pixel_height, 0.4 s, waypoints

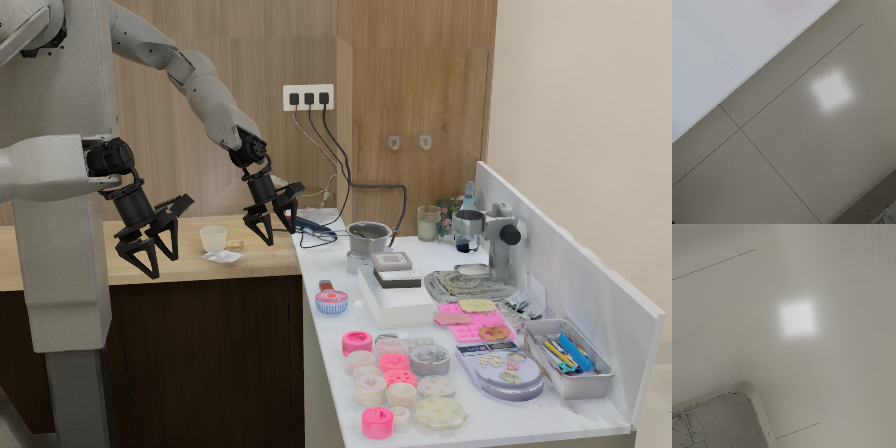R -318 572 1353, 41 91 -8, -21 0 -98, 89. L -129 665 1745, 36 90 -23, -54 0 -84, 89. Base. Camera 918, 0 34 94, 100 0 0

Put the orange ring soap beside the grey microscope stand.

R163263346500500500500 L281235253500500500500 B520499500
